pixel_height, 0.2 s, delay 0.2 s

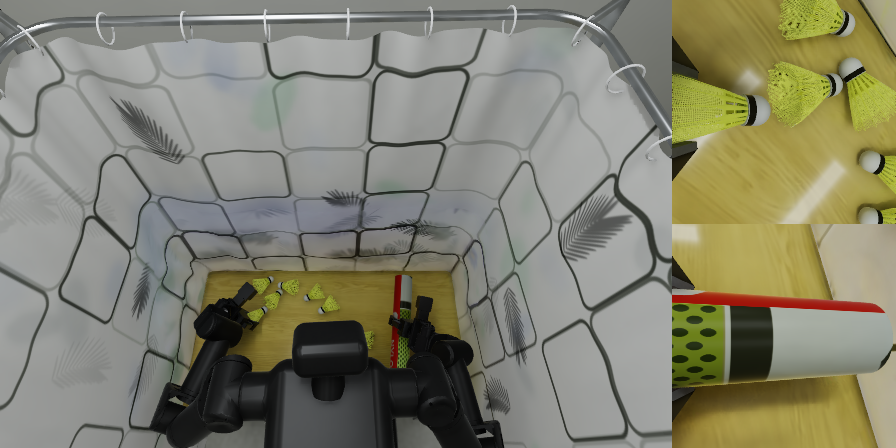R 224 1371 426, -22 81 55, 95 31 -8, 66. L -323 1372 430, 31 93 18, 70 -10 -71, 47. Camera 1436, -1 85 52, 100 1 0

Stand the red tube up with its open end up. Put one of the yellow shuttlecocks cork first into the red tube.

R401317087513496505458 L250320065500500500480
